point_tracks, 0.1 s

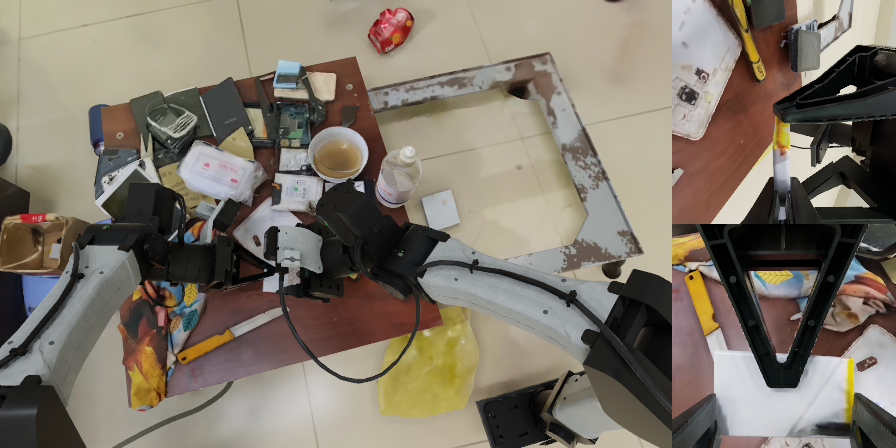R -79 72 667, -79 24 56, -4 -94 35, 64. L -110 72 664, 87 14 46, 48 -30 -82, 6. Camera 768, 1 -32 -95
0: (347.2, 255.0, 0.599)
1: (284.9, 297.4, 0.653)
2: (285.0, 244.8, 0.681)
10: (183.9, 262.9, 0.608)
11: (267.7, 268.6, 0.653)
12: (261.9, 272.2, 0.674)

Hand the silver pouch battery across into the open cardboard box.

0: (346.6, 255.3, 0.599)
1: (284.4, 306.0, 0.648)
2: (284.5, 237.5, 0.686)
10: (184.1, 263.0, 0.609)
11: (267.0, 268.9, 0.657)
12: (262.5, 271.8, 0.673)
